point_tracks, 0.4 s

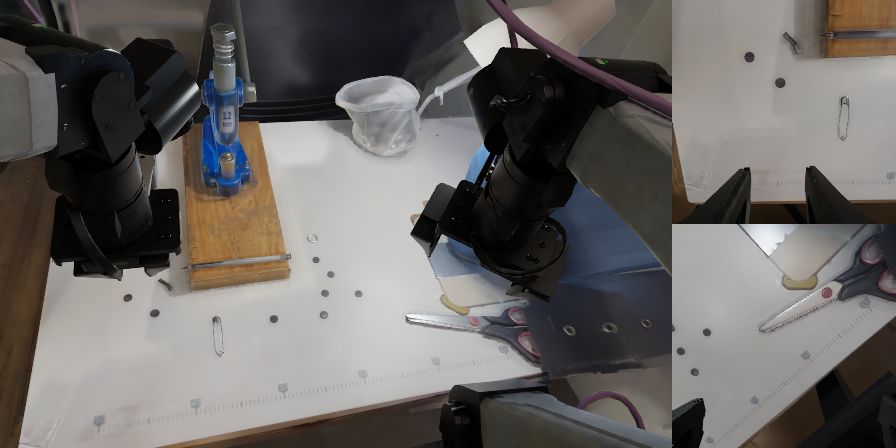R 149 46 515, -4 51 86, 87 44 -22, 89. L -206 44 485, -18 53 83, 96 -8 26, 27. Camera 563, 14 -66 -74
0: (512.1, 206.3, 0.412)
1: (426.8, 243.7, 0.527)
2: (520.1, 289.5, 0.503)
10: (109.9, 200.5, 0.386)
11: (159.1, 264.9, 0.492)
12: (109.9, 269.7, 0.479)

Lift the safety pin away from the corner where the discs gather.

0: (572.6, 189.7, 0.383)
1: (470.7, 236.2, 0.498)
2: (570.6, 293.0, 0.465)
10: (166.3, 229.1, 0.429)
11: (199.9, 289.8, 0.530)
12: (155.5, 295.7, 0.517)
